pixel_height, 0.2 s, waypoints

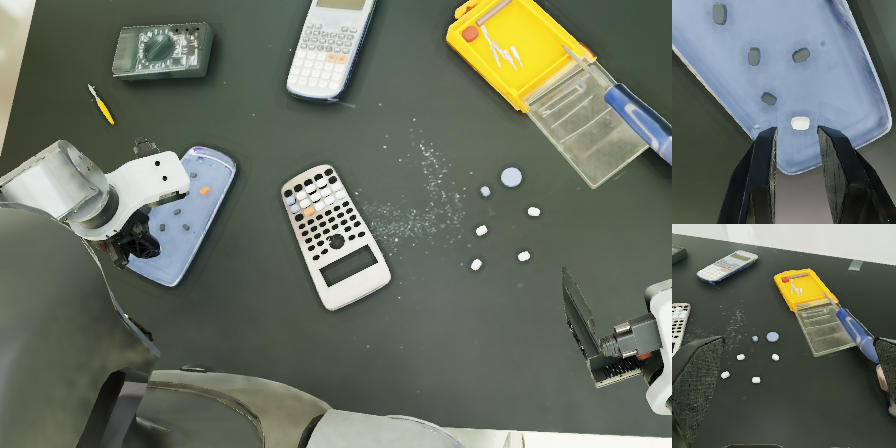R 79 540 154, -27 27 92, 96 2 28, 82. L -391 682 255, -2 100 -2, 51 -1 -86, 22. Camera 702, -24 91 34, 97 25 0

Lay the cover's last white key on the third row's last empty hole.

R625261163 L153244015500500500501
